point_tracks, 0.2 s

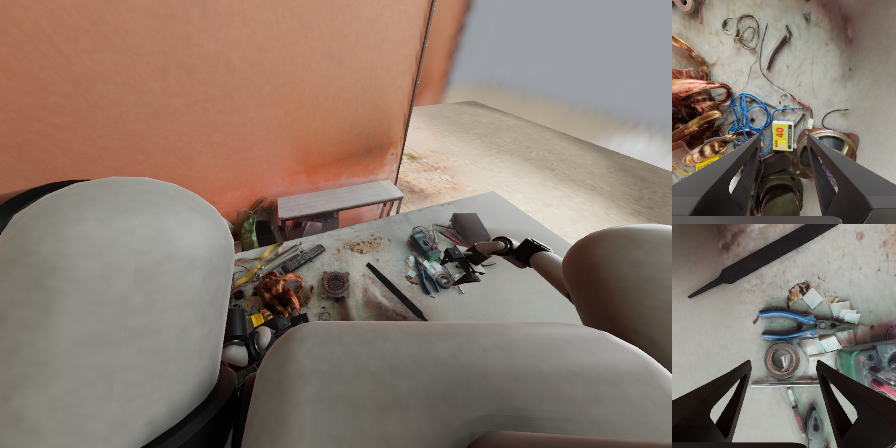R 402 174 712, -44 68 59, -17 -71 69, 79. L -143 339 553, 22 60 77, 40 66 -63, 55. Base. Camera 691, 1 -70 -72
0: (478.7, 253.1, 0.641)
1: (457.7, 286.0, 0.678)
2: (442.1, 261.5, 0.746)
10: (261.7, 340.7, 0.460)
11: (287.2, 362.5, 0.529)
12: (280.6, 333.7, 0.576)
base: (0.000, 0.000, 0.000)

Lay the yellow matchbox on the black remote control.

0: (478.7, 253.0, 0.641)
1: (457.7, 286.0, 0.678)
2: (442.1, 261.5, 0.746)
10: (259.5, 342.1, 0.467)
11: (284.0, 364.2, 0.535)
12: (278.2, 334.7, 0.584)
